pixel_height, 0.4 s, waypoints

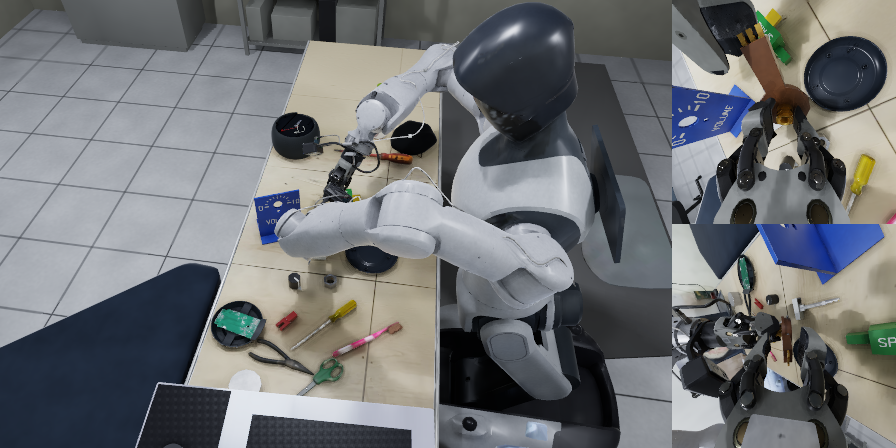R -13 962 915, -49 71 -50, 26 67 69, 40. L -13 1008 837, 23 73 65, 79 25 -56, 24. Camera 1122, 1 76 65, 100 -1 0

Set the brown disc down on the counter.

R333190178500500500501 L346243114493497499476
